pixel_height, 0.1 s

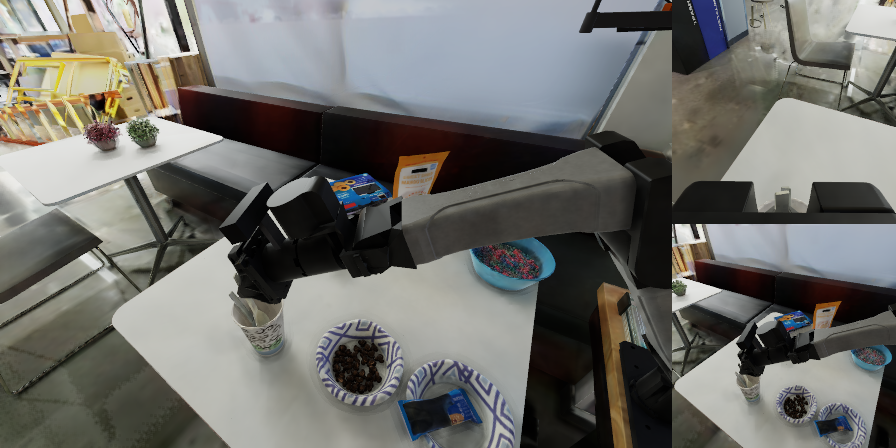R -154 354 292, -89 41 18, 19 -1 98, 8. Camera 509, -2 60 80, 100 3 0

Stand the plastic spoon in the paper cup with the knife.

R248302128499501497492
